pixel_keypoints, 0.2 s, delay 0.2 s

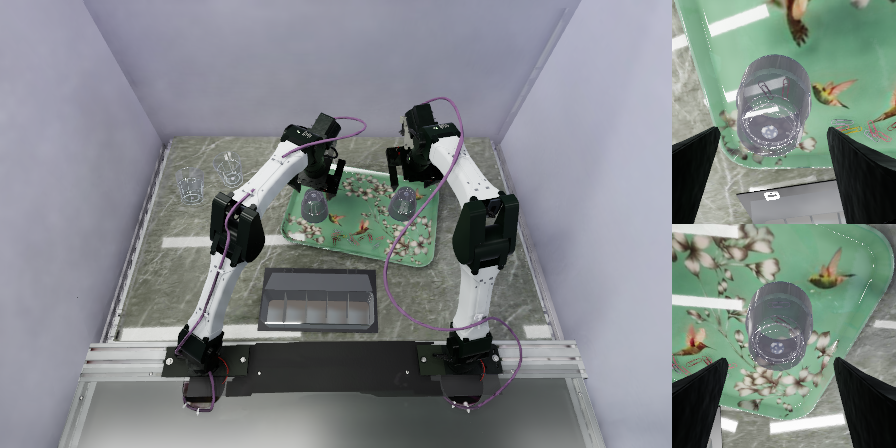R 205 -111 1026, -6 16 99, 99 -10 8, 86. L -59 -94 1039, 6 19 98, 96 25 -11, 86. Camera 948, 1 -52 -86

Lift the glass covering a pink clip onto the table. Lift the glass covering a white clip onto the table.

R583422498552443498589437499 L473426482497451484462438486
